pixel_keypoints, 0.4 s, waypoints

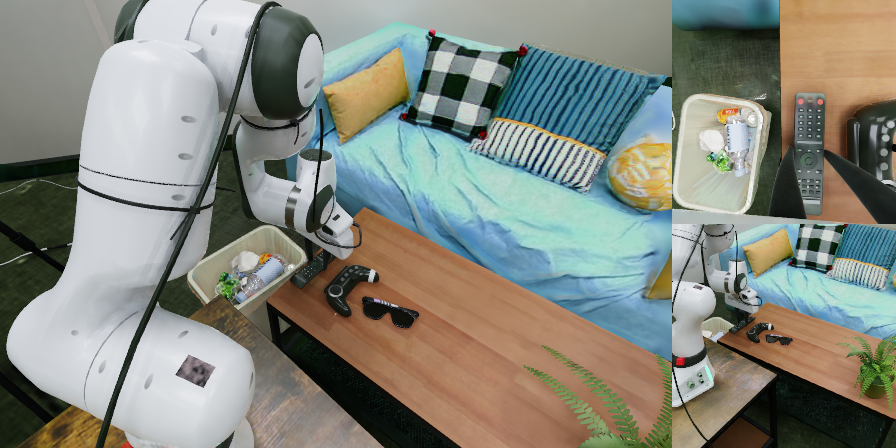R -50 108 1001, -2 72 69, 77 45 -45, 44. Camera 808, 1 -71 -71

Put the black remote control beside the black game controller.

R480511504470545509494567502
